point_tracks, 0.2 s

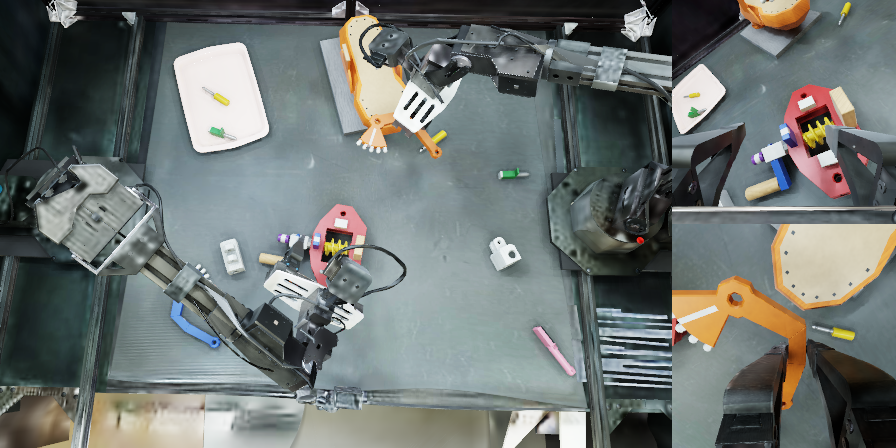R 127 -173 879, -20 20 96, 59 -75 28, 13. L -24 44 839, 13 -67 73, 82 48 30, 69. Camera 937, 1 -28 -96
0: (439.9, 88.4, 0.764)
1: (406.4, 127.7, 0.875)
2: (417.5, 113.8, 0.884)
10: (308.6, 311.2, 0.752)
11: (343.7, 264.3, 0.853)
12: (297.5, 238.6, 0.826)

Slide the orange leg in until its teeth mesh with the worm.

0: (415.7, 105.2, 0.789)
1: (393.2, 141.3, 0.901)
2: (398.8, 132.5, 0.907)
10: (314.6, 318.4, 0.751)
11: (353.1, 265.4, 0.842)
12: (302.9, 243.6, 0.822)
